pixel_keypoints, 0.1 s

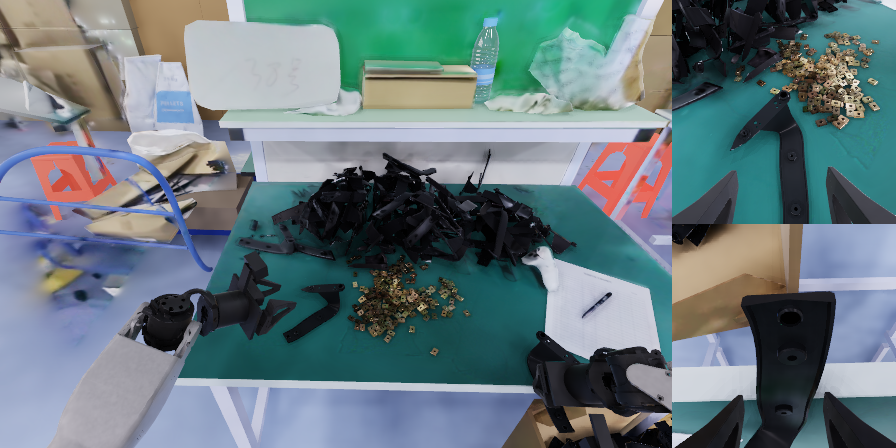R 401 305 620, 0 49 87, -100 -3 2, 49. L -104 143 650, 71 -2 70, 60 53 -60, 54. Base. Camera 634, 0 -79 -61

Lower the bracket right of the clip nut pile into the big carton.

R757738504725745504702743504 L390627500458630497437590503 B500500500
